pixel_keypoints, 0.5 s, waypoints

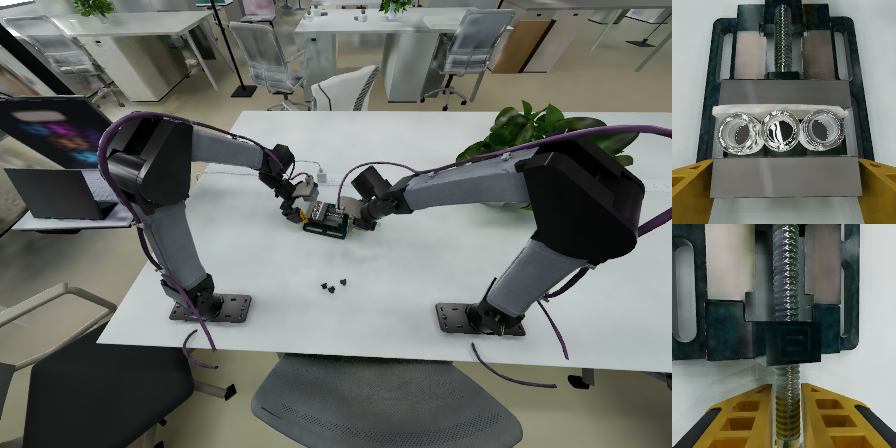R 70 -12 637, -31 21 93, 24 -93 29, 13. L -91 -49 654, 64 56 54, -26 81 -53, 80. Camera 554, -2 -55 -83

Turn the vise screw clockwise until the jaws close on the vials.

R538457532519492496520486500 L447445500470494504479465496
